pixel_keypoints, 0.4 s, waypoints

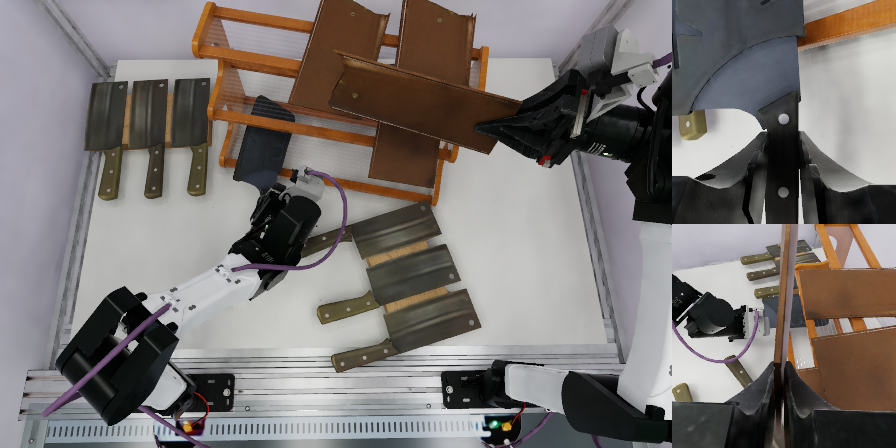R 184 -124 510, -94 -28 19, 32 -91 27, 6. L -141 -48 867, -17 -67 72, 80 33 50, 22. Camera 885, 1 -31 -95

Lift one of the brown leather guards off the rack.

R751379515647357513650336511 L430483513441431506432425523
